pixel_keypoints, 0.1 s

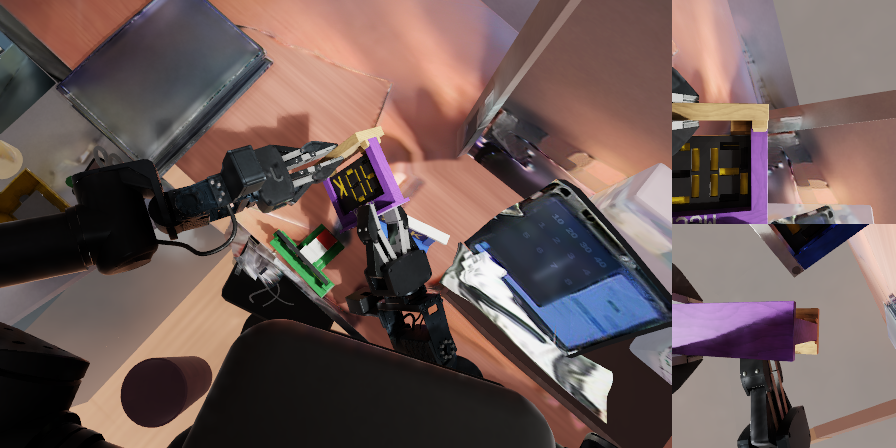R 61 -21 692, -31 -94 -10, -76 31 -57, 34. L -10 -97 701, 87 -37 33, 41 91 -4, 13. Camera 853, 0 -20 -98

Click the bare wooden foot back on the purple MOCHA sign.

R567594500547475486537482514 L418443499501426500486376500
